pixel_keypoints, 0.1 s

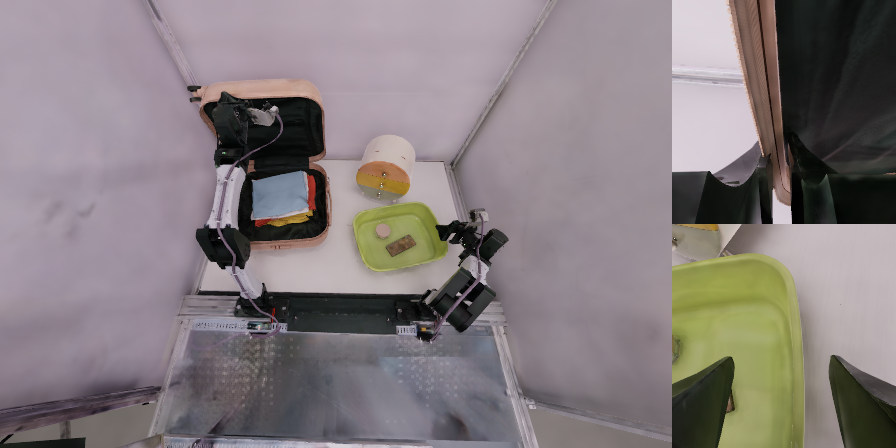R 434 6 954, -25 -70 67, 96 -6 28, 64. L -338 -402 765, -9 -92 38, 0 38 93, 6. Camera 969, 0 -49 -87

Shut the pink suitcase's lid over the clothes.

R628537500601503500618501500 L390375478394333474391326485
